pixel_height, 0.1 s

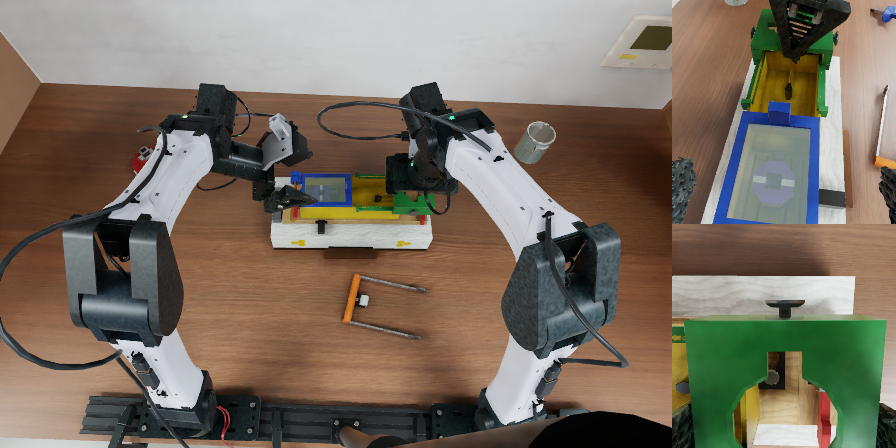R 160 691 429, -2 97 26, 100 2 0, 76. L -37 639 416, 86 50 8, 9 1 -100, 89. Camera 836, 2 89 45, 100 -2 0

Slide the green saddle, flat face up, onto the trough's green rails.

R404186146499498503459 L307177197500500500501
